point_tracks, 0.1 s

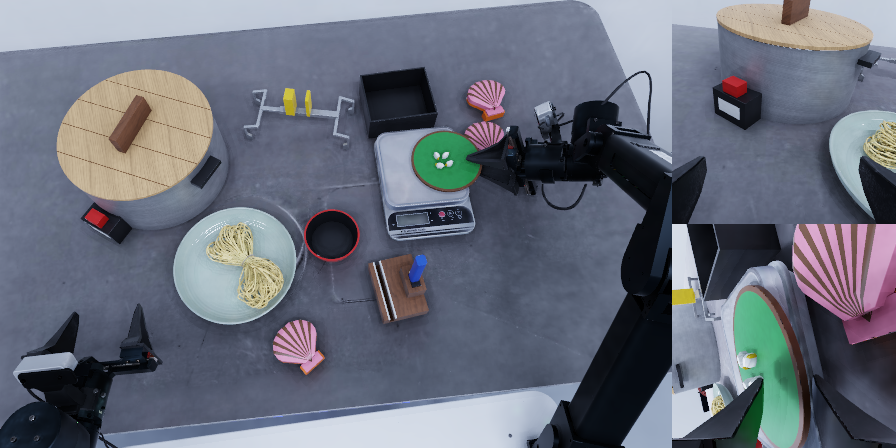R 240 -103 822, -82 -7 57, 46 51 73, 29. L -320 131 667, -5 -78 63, 99 -12 -8, 88. Camera 763, -2 -40 -92
0: (551.1, 163.9, 0.754)
1: (472.3, 155.5, 0.805)
2: (479.4, 172.5, 0.840)
10: (81.5, 405.5, 0.592)
11: (143.4, 313.8, 0.663)
12: (69.5, 322.0, 0.671)

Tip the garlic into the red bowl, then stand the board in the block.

0: (550.5, 163.7, 0.756)
1: (472.0, 155.1, 0.808)
2: (479.6, 172.7, 0.844)
